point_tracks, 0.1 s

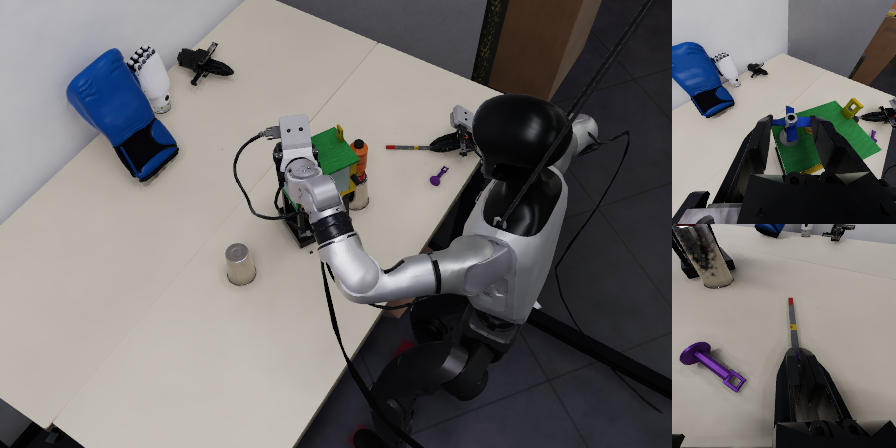R 231 -181 1600, -90 21 38, 4 -82 57, 8. L -79 -145 1259, -15 -50 85, 99 -14 10, 42. Camera 1237, 0 -56 -83
0: (485.3, 133.0, 1.555)
1: (435.0, 151.0, 1.593)
2: (434.6, 142.0, 1.608)
10: (299.9, 174.0, 1.157)
11: (309.4, 143.2, 1.262)
12: (276.0, 147.4, 1.256)

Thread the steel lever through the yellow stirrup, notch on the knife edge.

0: (485.2, 128.4, 1.545)
1: (434.2, 144.6, 1.584)
2: (433.9, 138.0, 1.595)
10: (299.7, 172.7, 1.153)
11: (297.6, 142.3, 1.255)
12: (286.7, 143.6, 1.253)
